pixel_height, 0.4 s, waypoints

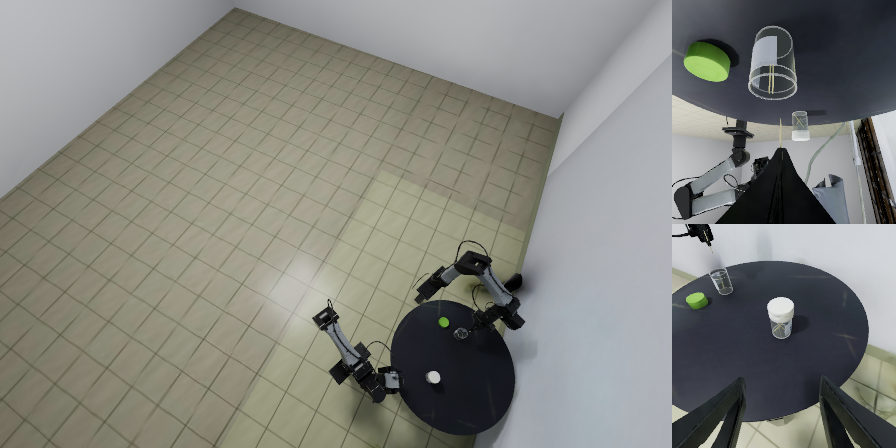R 279 1529 33, 89 46 4, 5 -1 -100, 60. L 638 1531 244, -56 72 -41, 58 -2 -81, 0. Camera 2056, 0 88 47, 100 0 0

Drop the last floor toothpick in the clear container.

R400380528500500500501 L470329526501499504500
